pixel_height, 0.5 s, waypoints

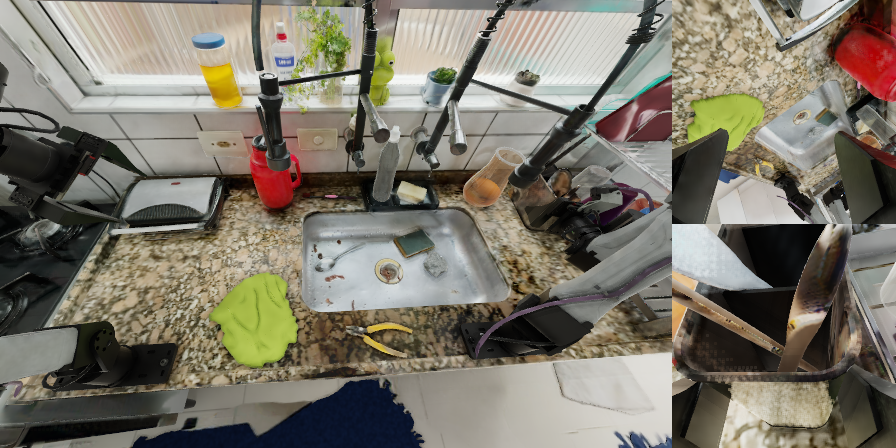R 631 506 453, 4 13 99, 99 12 -5, 78. L -370 310 294, 14 90 40, 36 -43 83, 87. Camera 561, 3 79 61, 100 -3 0

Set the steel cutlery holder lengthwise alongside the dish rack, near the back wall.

R567217094502499487501 L122194251500500500501
